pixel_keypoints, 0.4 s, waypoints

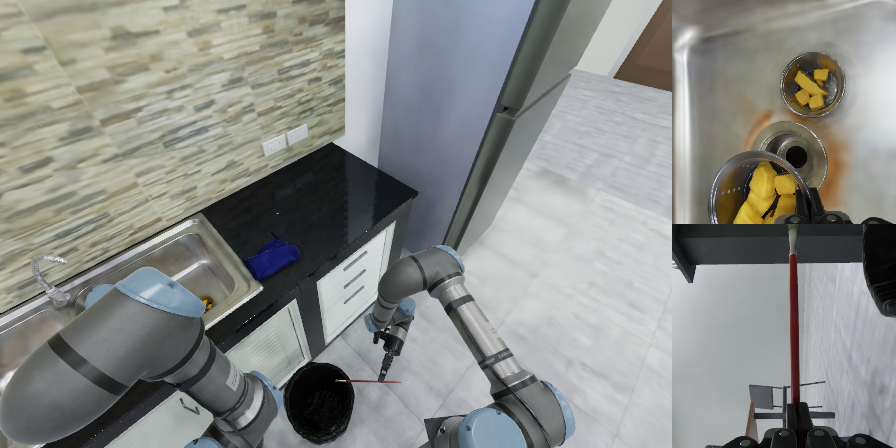R 178 607 1144, -45 66 -60, 3 69 73, 5. L -588 302 999, -6 38 92, 65 71 -26, 6. Camera 872, -3 -68 -73

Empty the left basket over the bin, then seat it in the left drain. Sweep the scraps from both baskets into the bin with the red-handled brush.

R555688500545730504545731496 L353594432372604443371598442
